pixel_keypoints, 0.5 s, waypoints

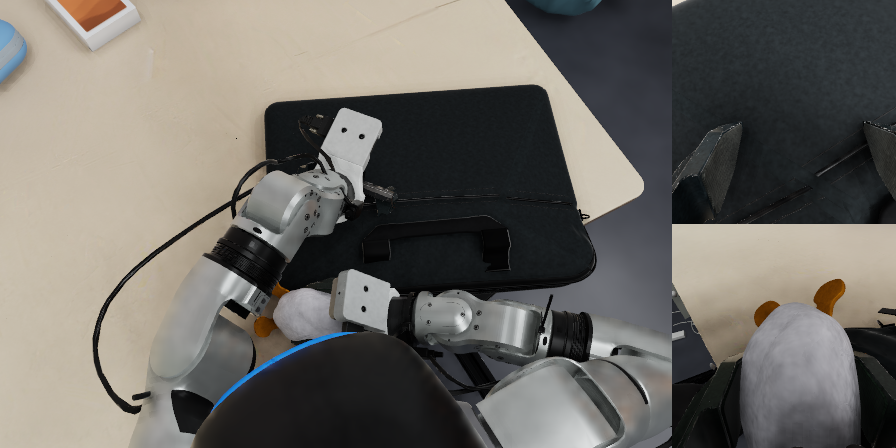R -34 104 647, -92 3 38, 13 -92 38, 54. L 26 -49 704, 29 -18 94, 91 36 -21, 79. Camera 695, 0 -38 -93

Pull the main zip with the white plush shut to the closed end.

R579642501472676508480598500 L486481524549488528474443522
